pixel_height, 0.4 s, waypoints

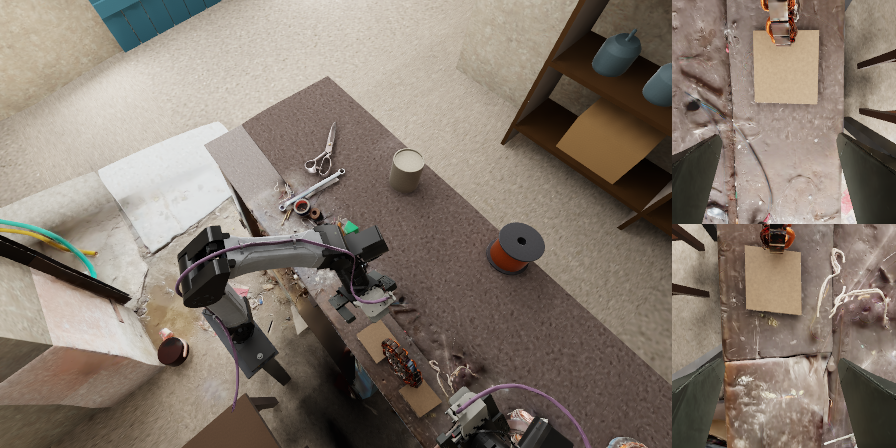R 255 849 13, -35 73 59, 80 -9 59, 86. L 74 847 261, 43 74 -51, -81 7 -58, 86. Camera 972, 0 86 51, 100 0 0

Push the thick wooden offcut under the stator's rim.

done
